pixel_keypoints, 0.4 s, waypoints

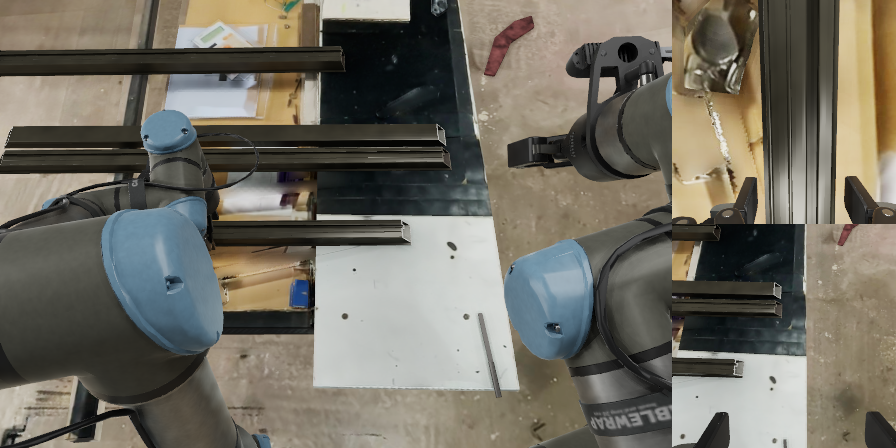R 269 -80 697, -2 0 100, 100 -4 2, 88. L -241 15 1103, 0 48 88, 0 -88 48, 61. Camera 1052, 0 -48 -88

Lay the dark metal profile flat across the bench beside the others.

L359450473376466481370536471
